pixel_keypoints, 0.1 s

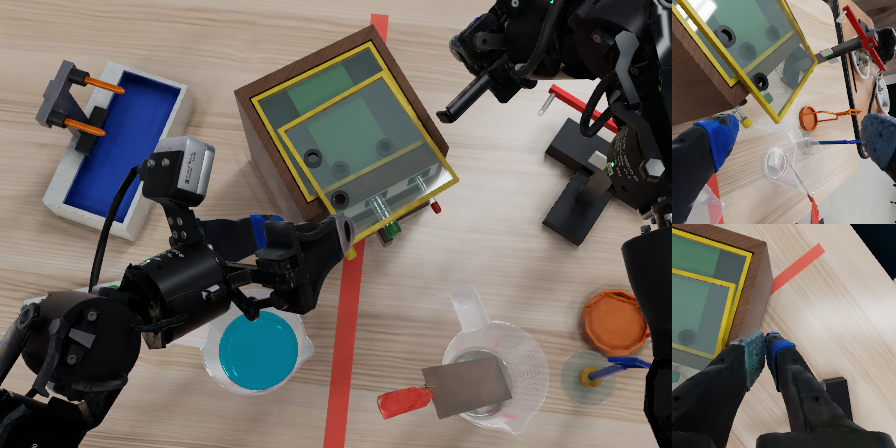R 100 -142 658, -40 -14 91, 70 -69 20, 0. L -19 2 631, 72 -35 60, 65 4 -76, 77. Camera 818, 0 -29 -96

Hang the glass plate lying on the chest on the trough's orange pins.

R720221500 L343623493504491485435506487
